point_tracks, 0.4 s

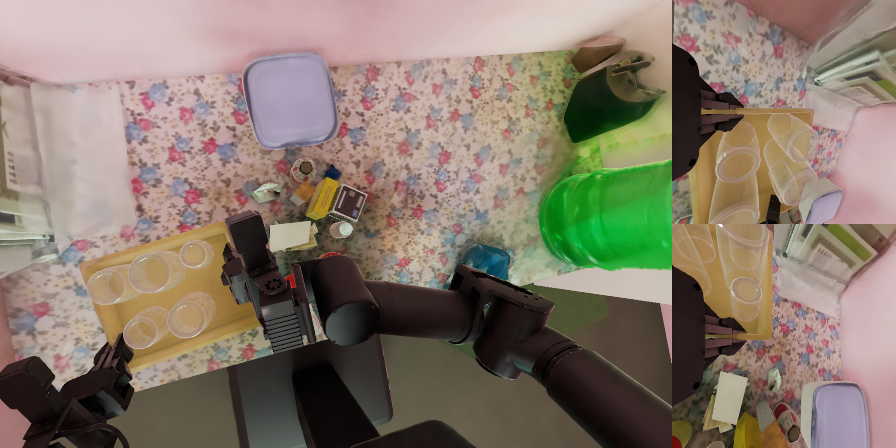R -183 48 651, -51 -35 78, 85 -34 40, 5. L -366 205 605, -17 -47 87, 94 -33 1, 6. Camera 782, 24 -5 -97
0: (257.7, 282.2, 0.557)
1: (228.4, 253.2, 0.646)
2: (241.8, 248.0, 0.656)
10: (88.8, 411.3, 0.501)
11: (126.5, 343.1, 0.605)
12: (111.8, 348.2, 0.605)

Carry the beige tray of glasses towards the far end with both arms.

0: (257.1, 278.2, 0.544)
1: (227.7, 247.7, 0.633)
2: (238.5, 243.5, 0.641)
10: (81.9, 410.6, 0.489)
11: (118.3, 340.5, 0.591)
12: (106.6, 344.5, 0.591)
